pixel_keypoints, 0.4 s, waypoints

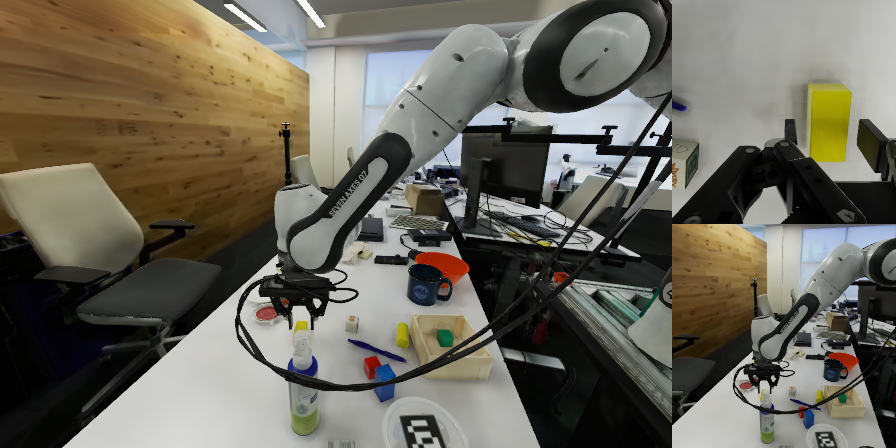R -84 248 629, 1 94 34, -100 0 3, 49. Camera 486, 1 -94 -33

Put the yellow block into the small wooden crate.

R462600512476661512451660509
